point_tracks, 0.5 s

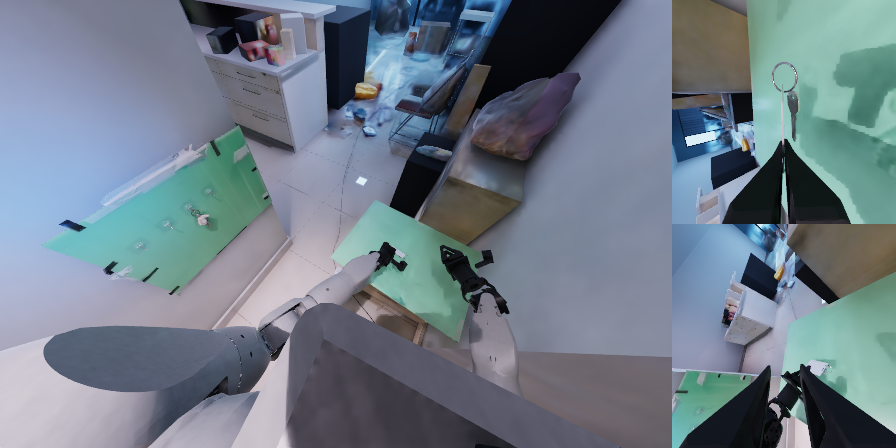R 402 98 693, -10 -59 80, 55 64 54, 34. L 283 131 947, 61 -13 78, -33 86 40, 2. Base. Head 25 57. Camera 933, 0 -54 -84
0: (466.2, 277.1, 0.597)
1: (443.1, 246.4, 0.679)
2: (446.6, 254.7, 0.708)
10: (382.4, 256.2, 0.853)
11: (391.3, 251.7, 0.951)
12: (393.3, 248.2, 0.942)
base: (0.000, 0.000, 0.000)
head: (0.439, 1.002)

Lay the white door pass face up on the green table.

0: (466.3, 277.1, 0.597)
1: (443.1, 246.3, 0.678)
2: (446.6, 254.8, 0.708)
10: (398.5, 261.6, 0.867)
11: (407.4, 256.2, 0.960)
12: (409.9, 253.6, 0.949)
